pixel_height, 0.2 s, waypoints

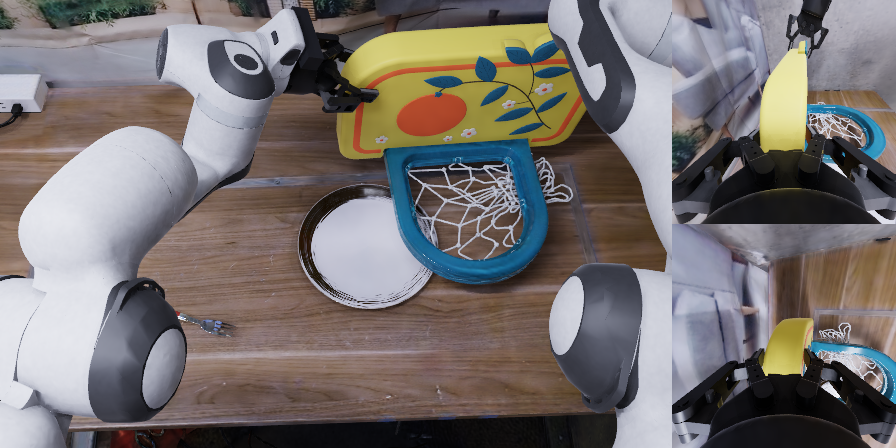R 395 709 725, -2 92 40, 7 40 -91, 62. L 44 753 695, 84 46 30, 27 13 -95, 62. Camera 1042, 0 87 49, 100 0 0

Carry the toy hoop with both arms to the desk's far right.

R612045319501500501462 L392073276500496499463
